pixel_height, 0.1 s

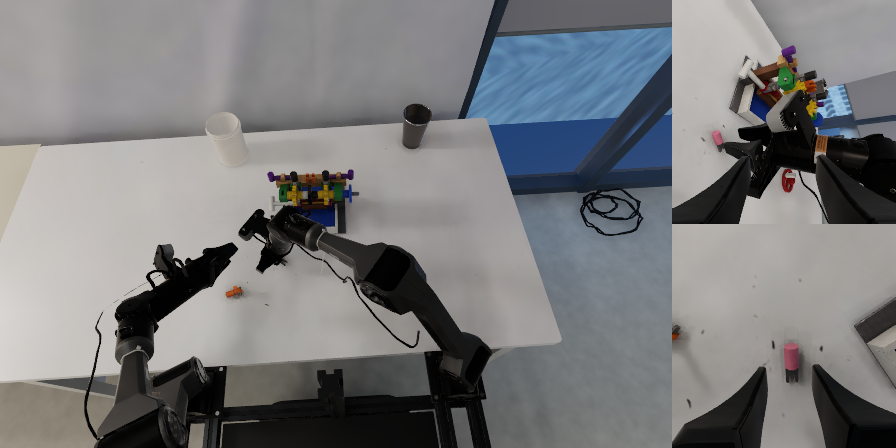R -180 918 431, -25 96 15, 53 1 85, 35. L -262 776 359, 54 39 75, 49 -87 11, 53. Camera 979, -2 87 49, 100 3 0

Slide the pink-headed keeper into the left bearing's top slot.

R278252062500500500499 L227255203500500500499
